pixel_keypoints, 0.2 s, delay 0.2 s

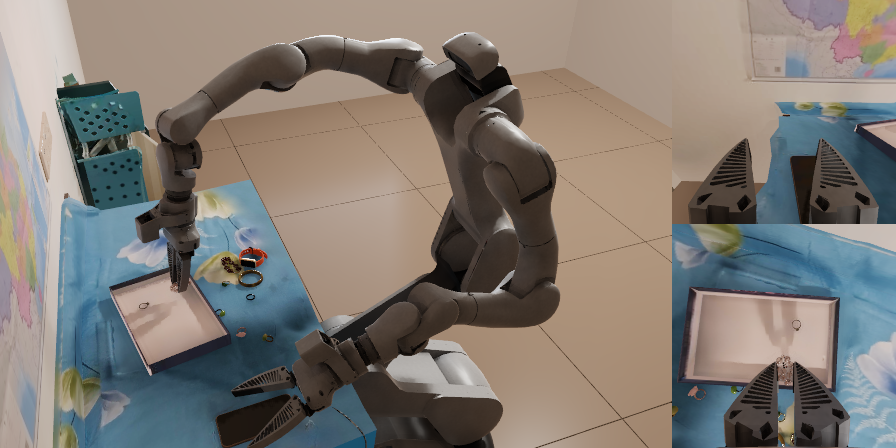R -377 141 1575, -11 85 51, -58 -47 66, 27. L -164 353 1192, -87 48 -4, -33 -53 78, 119. Base. Camera 1060, 0 -83 -56

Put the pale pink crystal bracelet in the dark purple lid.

R344540502348608503341595500 L468740500402747500419834500 B500500500
